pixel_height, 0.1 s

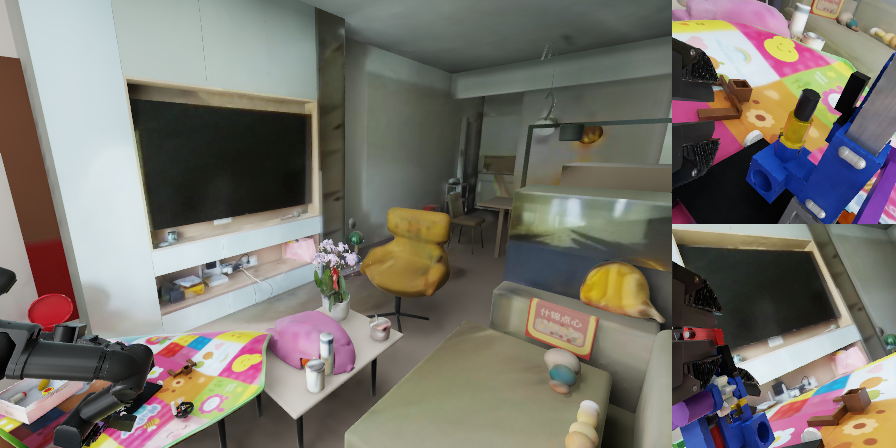R -799 848 1027, -1 -8 100, -41 91 7, 10. L -841 932 1171, 86 51 8, -43 78 -46, 17. Camera 1021, 0 24 97, 100 0 0

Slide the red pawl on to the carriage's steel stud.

R130372173502500505490 L144365089500500500501
